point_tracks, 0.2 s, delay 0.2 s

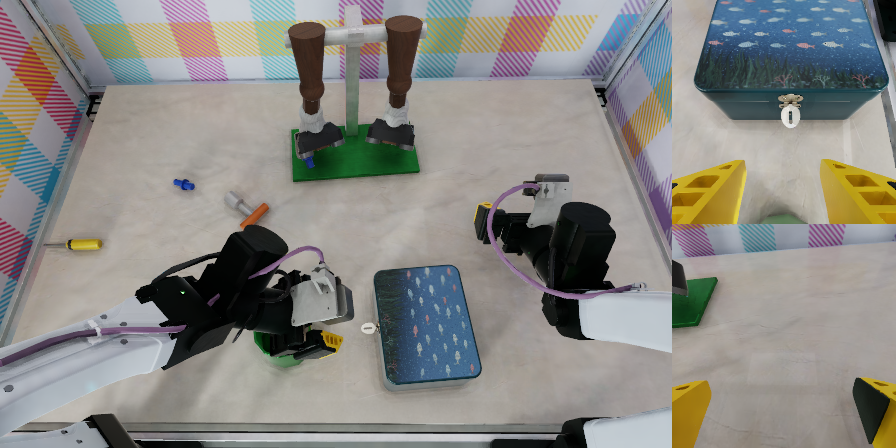R 304 -27 734, -6 -57 82, 100 -1 7, 94. L -4 140 625, 76 26 59, 9 87 -49, 48. Camera 701, -2 -49 -87
0: (548.3, 252.7, 0.636)
1: (482.7, 208.6, 0.730)
2: (548.1, 207.9, 0.737)
10: (261.2, 308.9, 0.554)
11: (335.0, 344.7, 0.608)
12: (331.1, 298.7, 0.642)

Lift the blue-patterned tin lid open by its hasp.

0: (548.3, 252.6, 0.636)
1: (482.8, 208.6, 0.730)
2: (548.2, 207.9, 0.737)
10: (266.1, 308.7, 0.554)
11: (339.5, 344.6, 0.608)
12: (335.7, 299.4, 0.641)
